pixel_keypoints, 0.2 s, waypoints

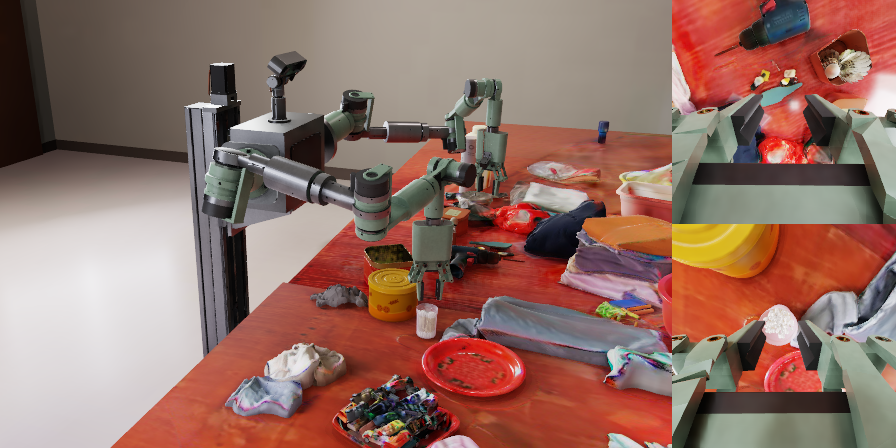R 238 179 1733, 0 94 35, 100 -2 6, 34. L 496 -112 2232, -1 94 34, -79 -21 58, 43. Base. Camera 874, 0 -94 -34

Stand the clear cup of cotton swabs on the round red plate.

R595542498580607498604607497 L653396500641447501660452499 B500500500
